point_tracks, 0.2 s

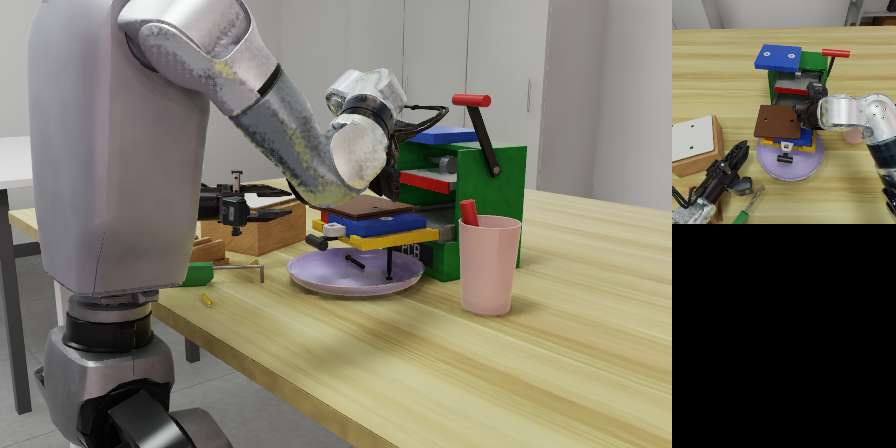R 70 -44 916, 28 62 73, -71 -37 59, 21. L -77 -31 987, 98 -2 20, 2 -98 -21, 22. Camera 291, 0 -97 -22
0: (364.7, 129.5, 0.829)
1: (397.5, 197.7, 0.904)
2: (375.3, 187.6, 0.928)
10: (202.5, 204.5, 0.963)
11: (284.4, 189.3, 0.983)
12: (284.4, 216.6, 0.991)

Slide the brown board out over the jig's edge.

0: (365.7, 133.8, 0.829)
1: (398.9, 201.4, 0.904)
2: (377.2, 191.5, 0.928)
10: (203.8, 206.7, 0.962)
11: (285.7, 190.8, 0.981)
12: (285.8, 218.5, 0.990)
